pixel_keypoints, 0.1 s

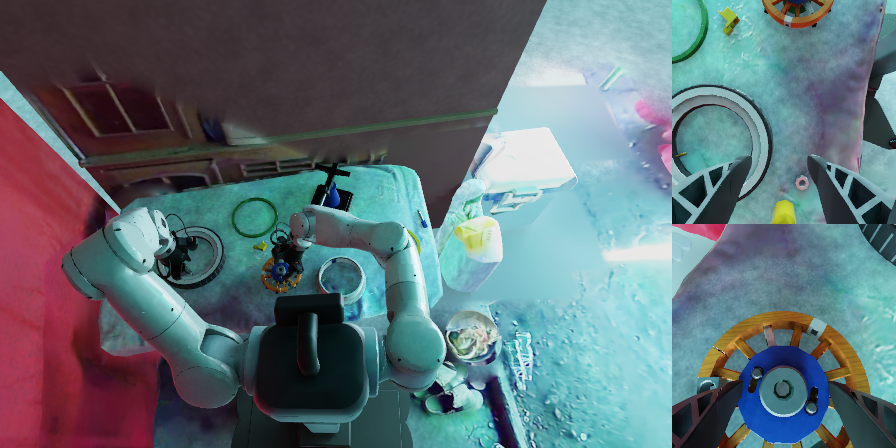R -183 157 1377, -43 65 62, -52 -74 42, 67. L -444 127 1205, 13 46 88, 30 83 -48, 44. Camera 1320, 0 -50 -86

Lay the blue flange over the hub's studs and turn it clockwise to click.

R460537502452581504442557500 L333539500354579498352547502
